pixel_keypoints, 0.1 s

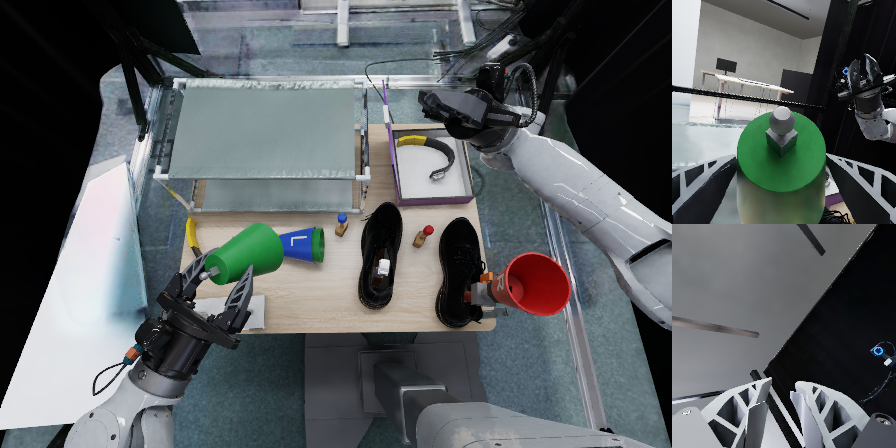R 123 -160 396, -76 -4 -65, -59 -36 72, 21. L -159 61 470, 46 -85 27, 86 36 -35, 63. Camera 792, 0 -32 -95

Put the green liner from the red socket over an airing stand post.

R639350500610317496582313504 L334682490402586520364558509
